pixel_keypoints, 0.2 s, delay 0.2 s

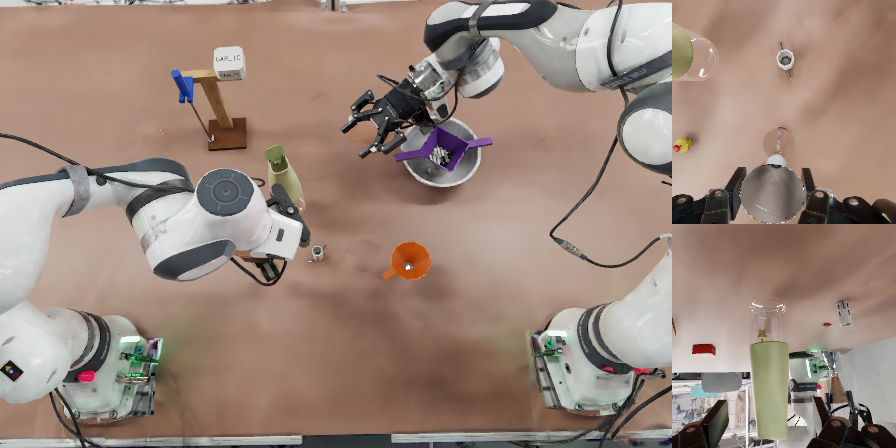R 38 -180 988, -78 59 20, 51 80 -32, 69. L -148 71 899, -1 31 95, 51 82 -26, 46. Camera 1055, -1 -33 -94

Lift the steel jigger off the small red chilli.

R591321483538352498555393500 L425548492438580497432564486
